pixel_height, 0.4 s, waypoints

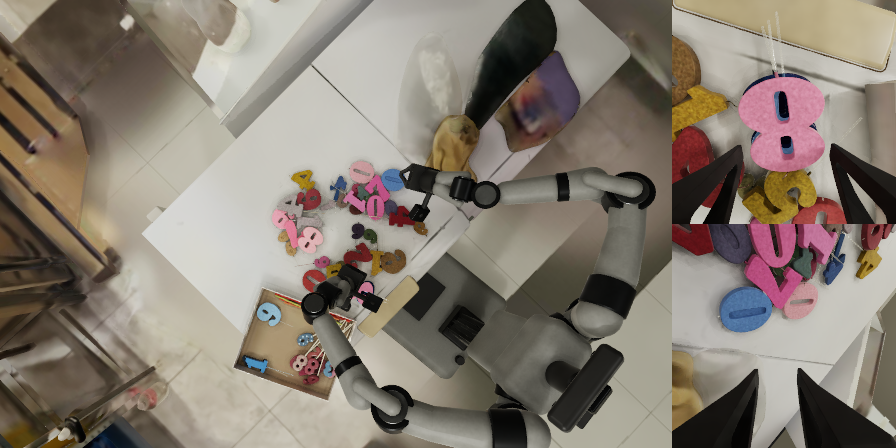R 202 1233 209, -46 84 29, -85 -51 12, 32. L 54 1314 -105, 29 95 -12, -46 2 -89, 71. Camera 1366, 0 100 6, 100 0 0

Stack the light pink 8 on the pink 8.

R398179125478527508506 L352289056500499500503
